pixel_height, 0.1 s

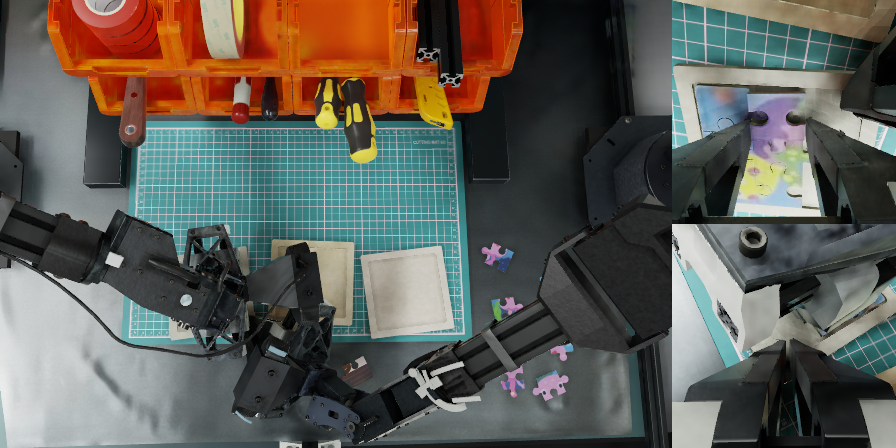R -86 772 20, -68 53 51, 44 -26 86, 0. L -118 770 59, -3 99 10, 15 11 -98, 28. Camera 790, 3 98 19, 100 -3 0

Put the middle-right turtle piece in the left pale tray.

R252325014499499498500 L224291021500500500515
